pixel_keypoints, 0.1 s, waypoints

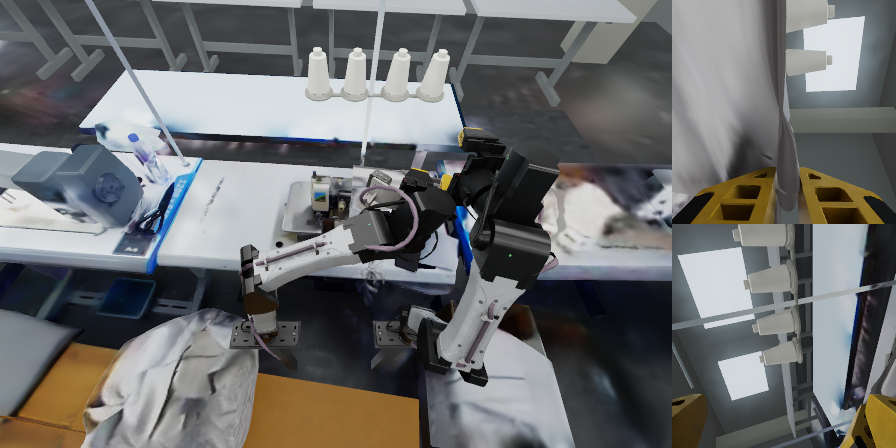R 236 -127 557, -8 -65 75, -11 76 65, 81. L 173 -104 628, 22 -74 64, 14 -62 -77, 9. Camera 929, 2 -54 -84

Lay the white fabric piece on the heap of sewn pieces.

R648456499629368503610434496 L573485475577420482574430472
